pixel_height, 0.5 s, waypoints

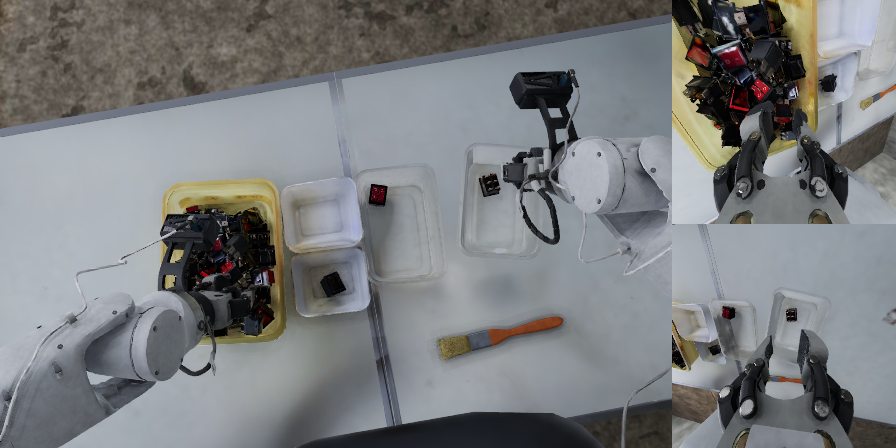R 246 941 292, -23 92 33, 97 19 13, 35. L -133 994 129, 35 88 32, 94 -34 -8, 24. Camera 1078, 0 97 22, 100 0 0

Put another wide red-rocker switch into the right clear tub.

R518169136500500500501 L239296083500500501485
